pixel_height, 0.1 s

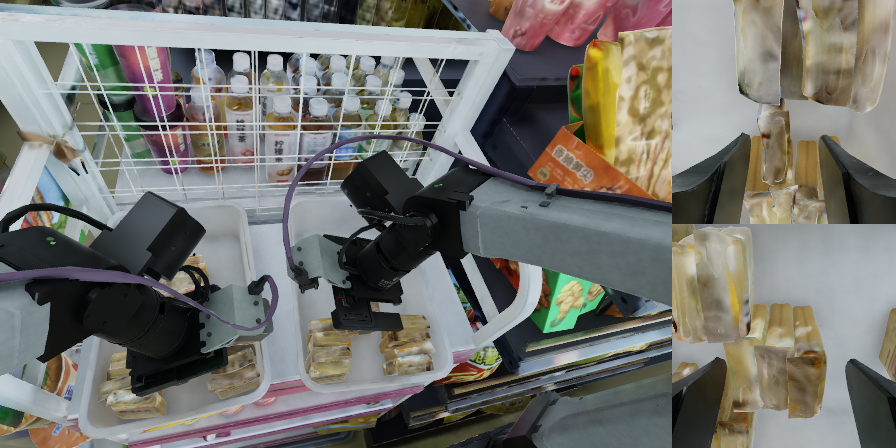R 107 496 227, -37 93 -6, -16 0 99, 79. L -124 499 136, 35 94 7, 25 -2 -97, 45. Camera 566, 12 80 59, 99 -15 0

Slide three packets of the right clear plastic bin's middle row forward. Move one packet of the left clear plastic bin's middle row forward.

R358312048499500499501 L190359045502500499499
